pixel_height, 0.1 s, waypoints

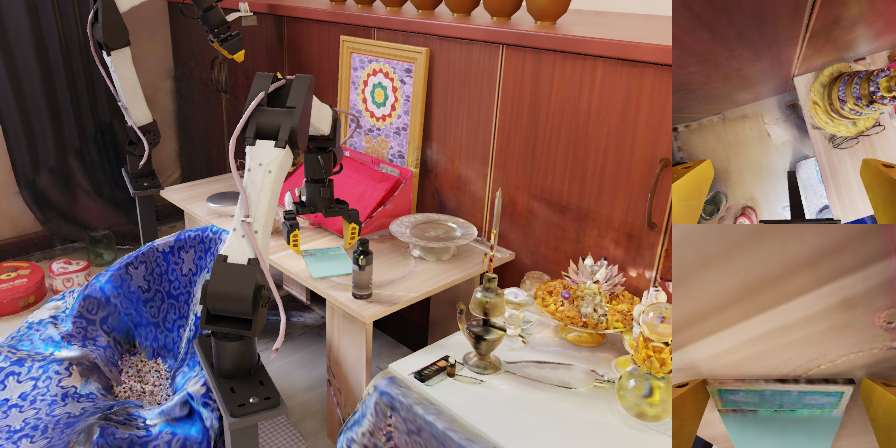R -28 547 1185, 4 99 -12, 97 -1 26, 94. L -272 260 1772, 42 89 15, 39 -3 -92, 94. Camera 560, 0 39 92, 100 0 0

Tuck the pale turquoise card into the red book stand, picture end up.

R322242022502501500500 L234055300
